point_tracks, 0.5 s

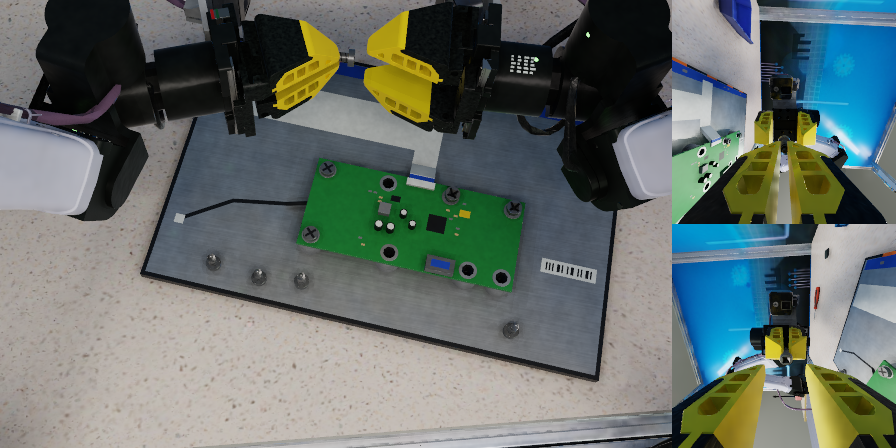R 36 -130 641, -99 -12 2, -2 40 92, 40. L -10 -135 643, 97 -19 13, 3 -43 -90, 6. Camera 711, 2 -37 -93
0: (528.4, 80.0, 0.638)
1: (383.3, 40.5, 0.613)
2: (377.7, 84.0, 0.668)
10: (176.5, 83.4, 0.628)
11: (324.4, 47.9, 0.631)
12: (323.8, 67.8, 0.655)

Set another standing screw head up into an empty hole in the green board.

0: (525.3, 81.4, 0.636)
1: (379.9, 43.1, 0.609)
2: (373.7, 85.8, 0.664)
10: (187.8, 88.8, 0.623)
11: (337.6, 58.6, 0.626)
12: (337.0, 73.1, 0.644)
